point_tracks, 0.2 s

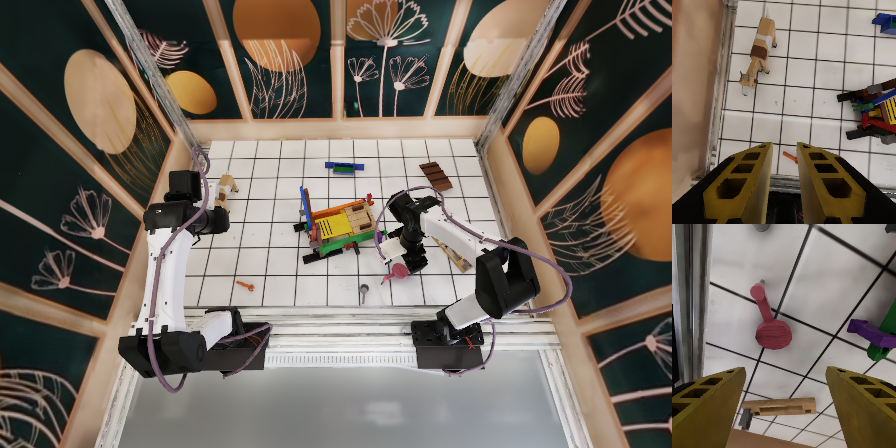R 206 97 947, 0 53 85, -40 -78 48, 77. L -319 -5 836, -3 3 100, 100 -8 3, 20. Camera 951, -1 -51 -86
0: (412.1, 236.4, 0.845)
1: (412.4, 269.5, 0.923)
2: (396.1, 243.0, 0.970)
10: (198.5, 220.1, 0.716)
11: (224.4, 221.6, 0.836)
12: (209.1, 222.8, 0.835)

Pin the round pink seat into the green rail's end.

0: (412.6, 246.2, 0.855)
1: (413.2, 277.8, 0.935)
2: (392.7, 253.1, 0.977)
